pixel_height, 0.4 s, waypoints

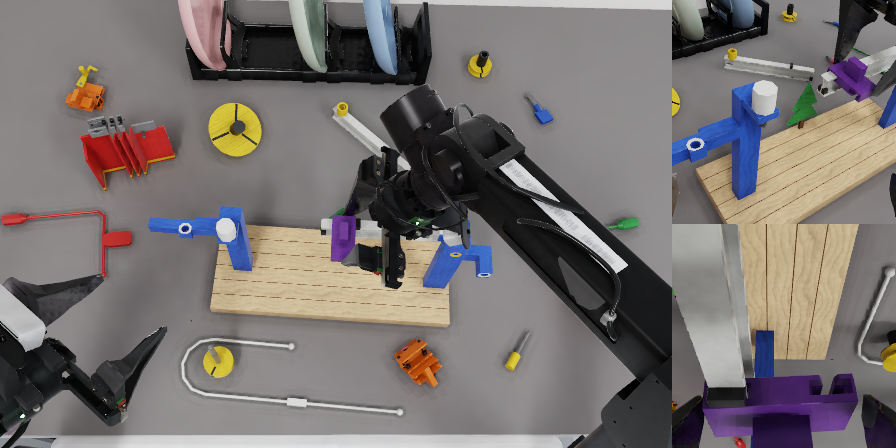R 46 680 297, -50 87 1, -4 -1 -100, 64. L -180 581 173, 60 38 70, 78 -11 -61, 86. Camera 853, 4 91 42, 100 -4 0

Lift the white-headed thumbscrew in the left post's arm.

R351234180501500500499 L125308273495498497500
